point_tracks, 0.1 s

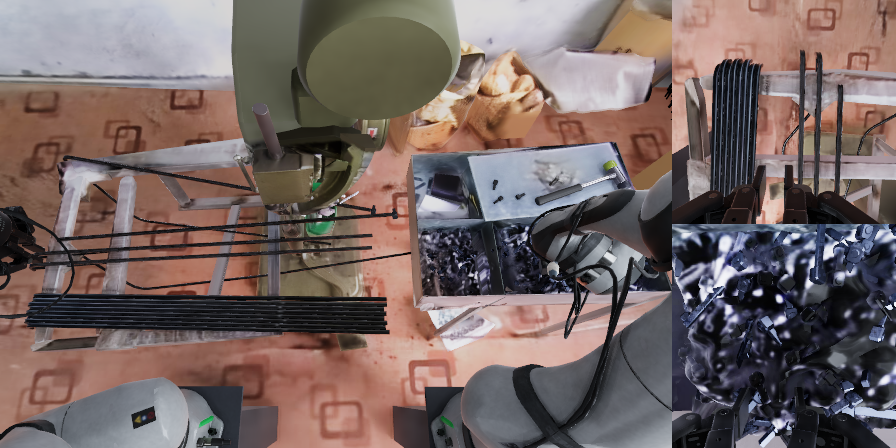R 550 124 1065, 0 38 92, 100 0 0, 41. L -588 59 826, 1 38 92, -6 -92 38, 19. Camera 1130, 0 -38 -92
0: (579.0, 258.6, 0.954)
1: (541.6, 273.1, 1.065)
2: (565.6, 273.1, 1.065)
10: (-11.5, 231.6, 0.715)
11: (37.6, 244.7, 0.833)
12: (33.4, 263.6, 0.818)

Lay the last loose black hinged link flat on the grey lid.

0: (576.7, 258.0, 0.973)
1: (540.2, 272.6, 1.084)
2: (563.6, 272.6, 1.084)
10: (-11.4, 231.5, 0.715)
11: (37.6, 244.8, 0.833)
12: (33.4, 263.5, 0.818)
